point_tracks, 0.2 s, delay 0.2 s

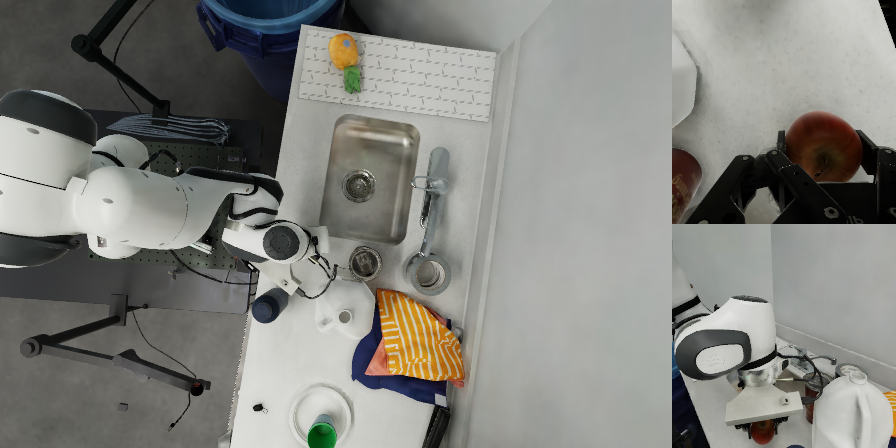R -101 56 1072, 1 5 100, -79 -61 4, 63. Camera 1131, -1 -6 -100
0: (295.3, 243.8, 0.952)
1: (311.9, 252.8, 1.070)
2: (289.0, 234.7, 1.074)

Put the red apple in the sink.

0: (291.7, 245.0, 0.943)
1: (303.0, 249.8, 1.062)
2: (291.1, 240.2, 1.064)
